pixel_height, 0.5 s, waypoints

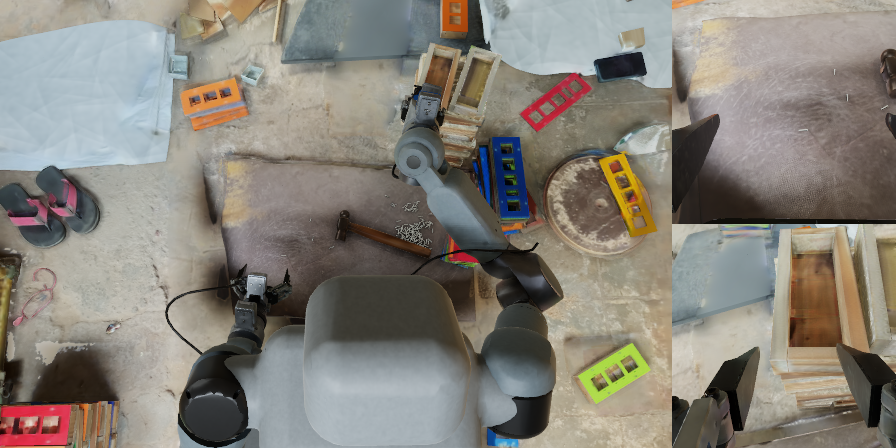R 204 1121 658, 17 64 75, 97 0 -22, 53. L -175 1312 303, 9 58 81, 99 0 -11, 101. Camera 1487, 0 95 30, 100 0 0

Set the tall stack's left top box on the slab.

R424080371499502499499
